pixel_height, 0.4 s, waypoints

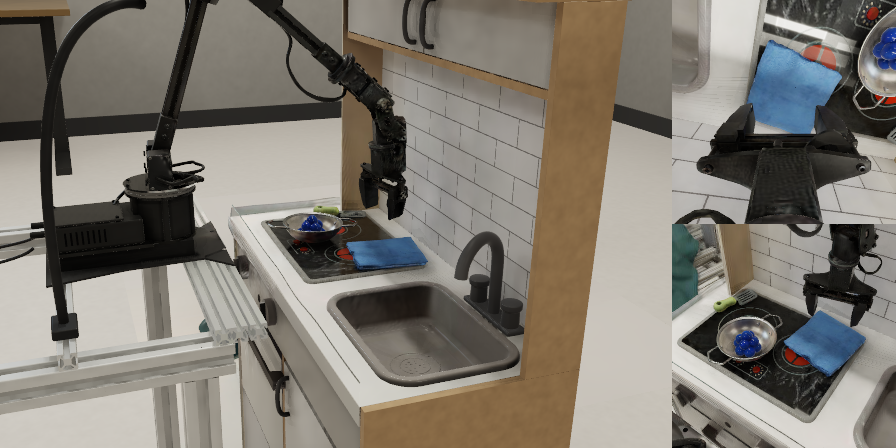R 73 368 1092, 7 100 7, -56 -2 83, 56. Camera 513, 0 34 94, 100 -1 0

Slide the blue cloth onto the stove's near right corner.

R385217130498515502500
